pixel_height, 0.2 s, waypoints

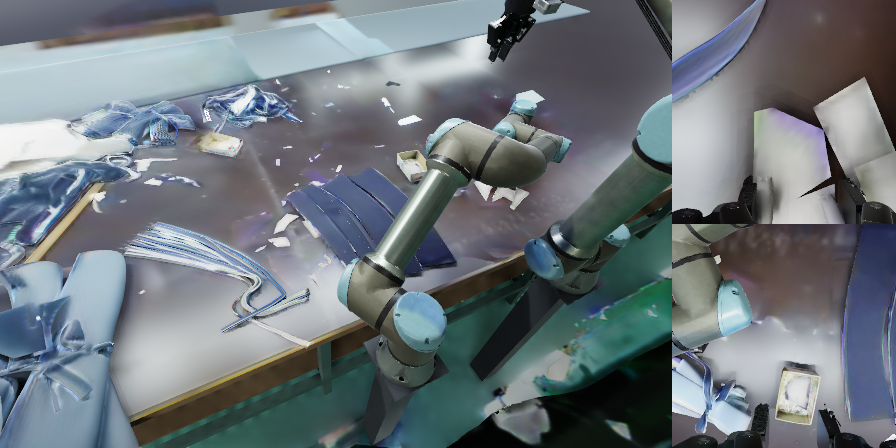R 439 361 956, -6 99 12, -90 0 -43, 32. L 625 871 1046, 0 100 0, 50 0 -87, 51. Camera 888, 0 74 68, 100 0 0

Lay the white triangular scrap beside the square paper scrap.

R498055527500500500501 L492180013499500500460
